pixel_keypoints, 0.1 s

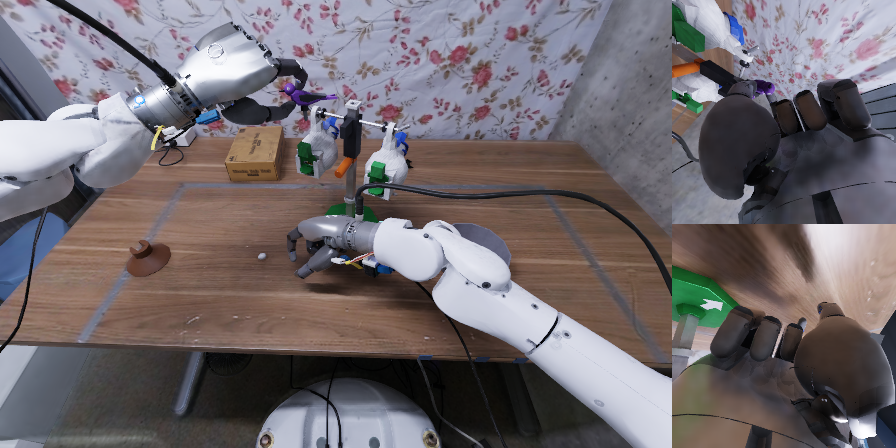R -81 84 592, -46 70 55, 29 70 -65, 27, tips -40 -142 235, -39 -177 235, -13 -138 139, 5 -143 129, 24 -148 124. L -67 -210 479, 46 -14 88, 41 -84 -35, 17, tips -54 154 222, -53 181 224, -25 148 130, -6 152 122, 13 163 111. Camera 538, -1 -69 -73

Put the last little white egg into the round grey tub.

R460481561435527555440556552t500499500i500501500m500500500 L448236452499263460493281452t500499500i500499500
